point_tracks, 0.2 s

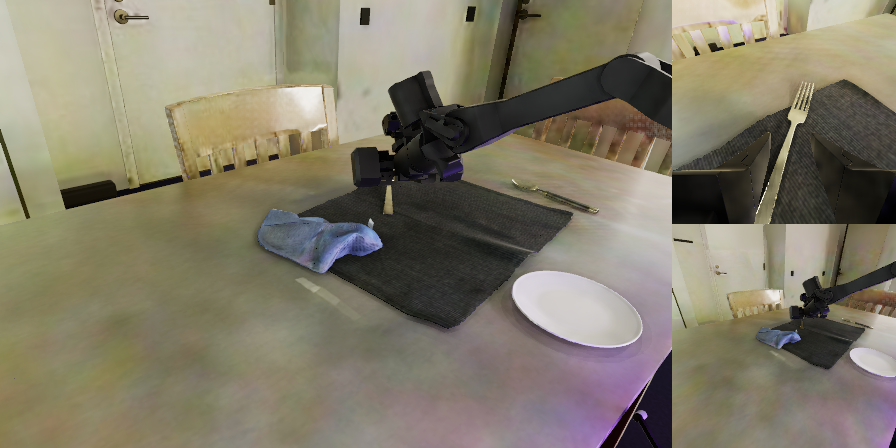R 105 -89 793, -20 11 97, 98 -8 20, 36. Camera 331, 3 -88 -47
0: (419.1, 158.1, 0.676)
1: (379.1, 175.7, 0.787)
2: (408.5, 174.0, 0.798)

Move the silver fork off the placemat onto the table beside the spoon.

0: (418.7, 158.5, 0.677)
1: (378.8, 175.9, 0.788)
2: (408.3, 174.3, 0.799)
